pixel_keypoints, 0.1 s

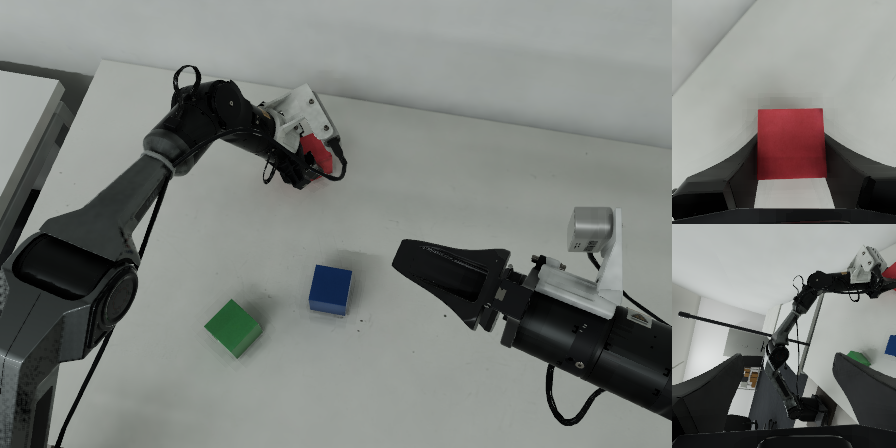R 71 35 421, -85 -36 38, 33 19 92, 88. L -45 -101 831, 47 16 87, 42 82 -38, 48. Camera 750, 0 -41 -91

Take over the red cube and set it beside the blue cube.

R750669500576554494602579504 L427365501476408511470389491
